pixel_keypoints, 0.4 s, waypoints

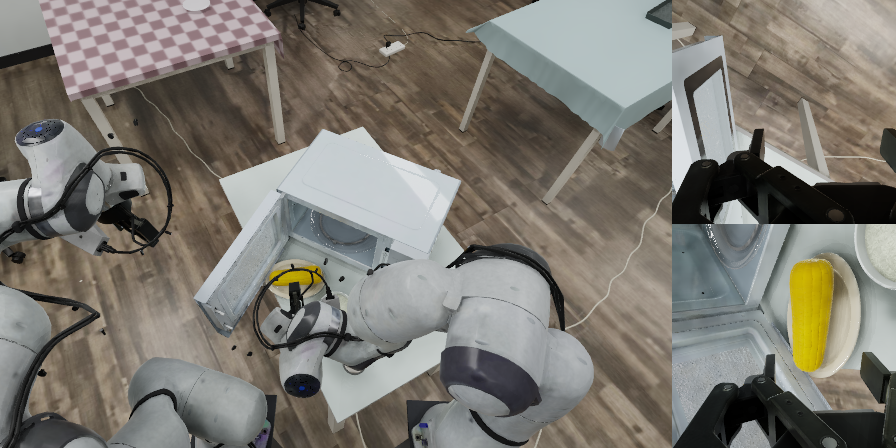R -104 194 1080, -12 -34 93, 10 93 35, 69. L -444 27 910, 2 49 87, -89 -38 24, 88. Camera 1129, 2 -56 -83

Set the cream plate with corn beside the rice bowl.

R470653480466587481470642485 L278476500286503501324533499
